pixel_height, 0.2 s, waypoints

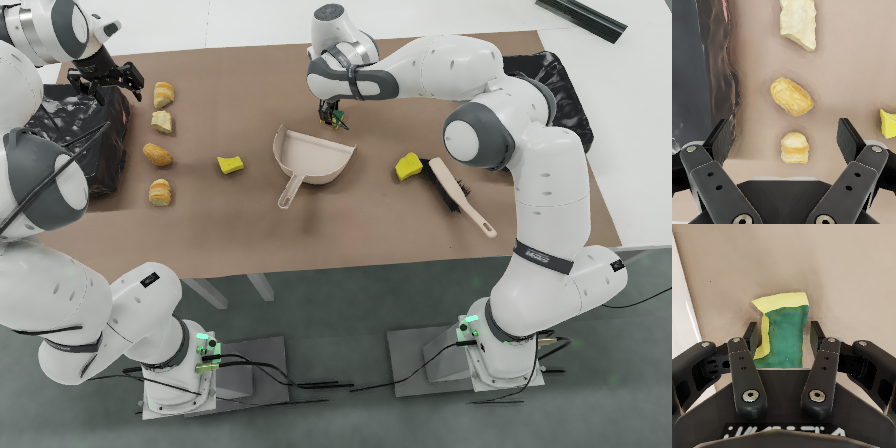R -17 958 790, 0 100 -1, 34 1 94, 52. L -530 773 680, 0 100 0, 99 0 14, 86. Camera 974, 0 91 41, 100 0 0

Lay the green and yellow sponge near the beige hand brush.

R332115017500501499460 L122102202500500500501
